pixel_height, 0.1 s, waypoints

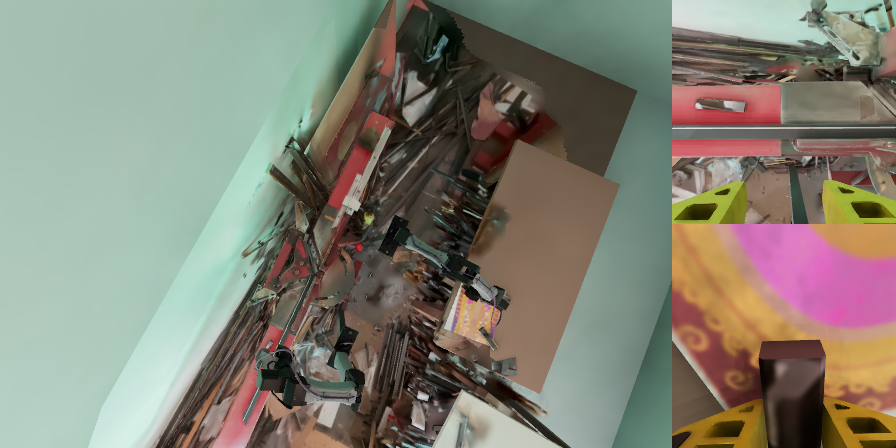R 705 1553 -205, -1 100 0, -56 0 -83, 23. L -239 1183 -410, -41 89 19, 41 0 91, 37. Camera 1578, 0 100 9, 100 0 0

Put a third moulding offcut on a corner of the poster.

R469289025500501499521 L276354395500500500499
